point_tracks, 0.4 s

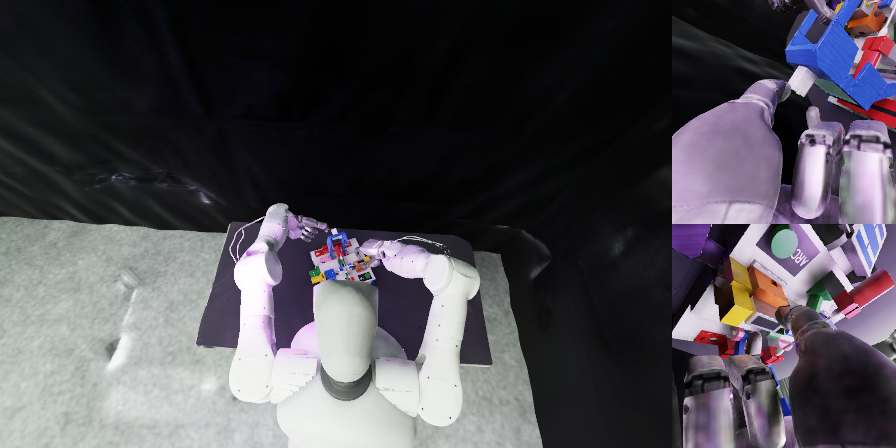R 108 158 1341, -28 56 78, 33 82 -47, 27, tips -39 -77 199, -35 -109 197, -18 -75 99, 1 -78 91, 19 -87 80. L -38 24 1334, 94 34 6, -15 26 95, 29, tips -44 77 197, -42 114 197, -17 75 101, 3 76 93, 21 82 84. Camera 1324, 2 -53 -85
0: (371.7, 246.7, 1.248)
1: (359.3, 256.2, 1.352)
2: (363.4, 265.7, 1.330)
3: (-0.039, -0.077, 0.199)
4: (-0.035, -0.109, 0.197)
5: (-0.018, -0.075, 0.099)
6: (0.001, -0.078, 0.091)
7: (0.019, -0.087, 0.080)
10: (300.4, 220.1, 1.327)
11: (326.4, 231.0, 1.357)
12: (327.8, 228.2, 1.311)
13: (-0.044, 0.077, 0.197)
14: (-0.042, 0.114, 0.197)
15: (-0.017, 0.075, 0.101)
16: (0.003, 0.076, 0.093)
17: (0.021, 0.082, 0.084)

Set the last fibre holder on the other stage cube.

0: (373.7, 244.0, 1.234)
1: (360.8, 253.5, 1.338)
2: (365.2, 263.7, 1.315)
10: (300.4, 220.1, 1.327)
11: (326.3, 231.1, 1.358)
12: (327.8, 228.1, 1.310)
14: (-0.042, 0.113, 0.197)
